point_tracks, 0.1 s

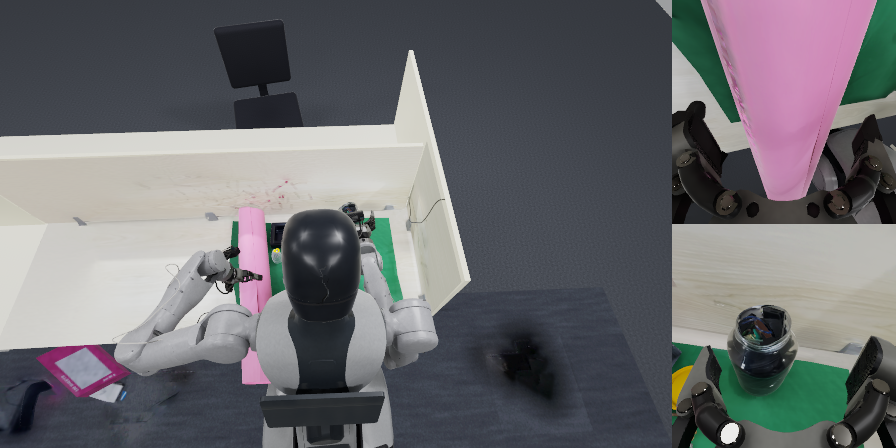R 92 -39 1396, -12 -77 63, 98 -19 -6, 120. L -355 235 1339, 32 41 86, 93 -29 -21, 121. Camera 1397, 0 -48 -88
0: (362.6, 237.6, 1.321)
1: (341.5, 218.0, 1.400)
2: (374.3, 211.5, 1.392)
10: (230.1, 274.1, 1.236)
11: (263.2, 277.9, 1.324)
12: (232.5, 286.8, 1.354)

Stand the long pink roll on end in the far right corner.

0: (365.6, 245.7, 1.306)
1: (343.8, 225.6, 1.385)
2: (377.1, 218.8, 1.377)
10: (232.8, 275.7, 1.252)
11: (265.5, 279.4, 1.339)
12: (235.1, 288.1, 1.369)
